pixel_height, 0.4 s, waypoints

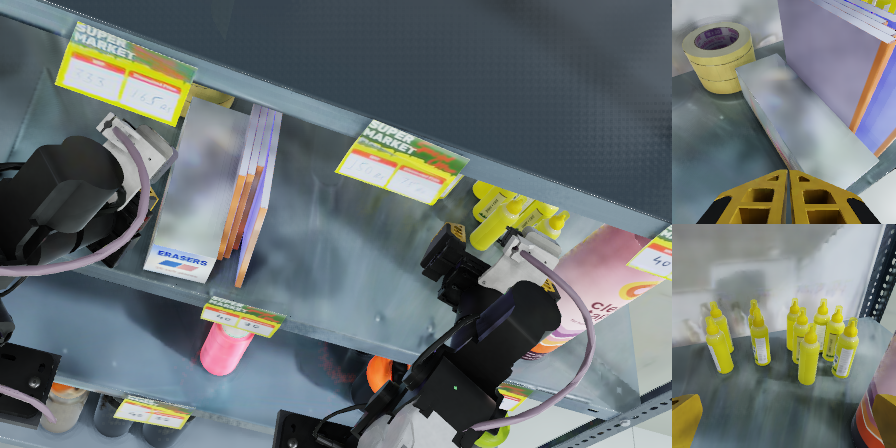R 467 677 471, 36 20 91, 93 0 -37, 93. L 55 706 478, 53 45 72, 80 1 -60, 0. Camera 857, 31 78 54, 93 -37 0

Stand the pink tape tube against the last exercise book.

R597324173517505490501 L139190151500500500500
